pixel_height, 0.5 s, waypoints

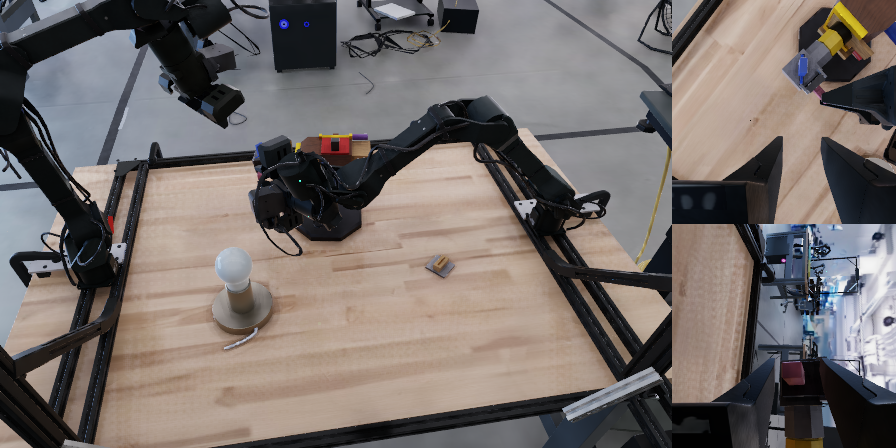R -150 569 745, -68 18 71, -9 -98 17, 28. L -216 451 753, 27 94 20, 70 -5 -72, 23. Camera 726, 0 69 73, 100 0 0

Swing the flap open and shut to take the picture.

R272181153518484501501 L218121275500500500501
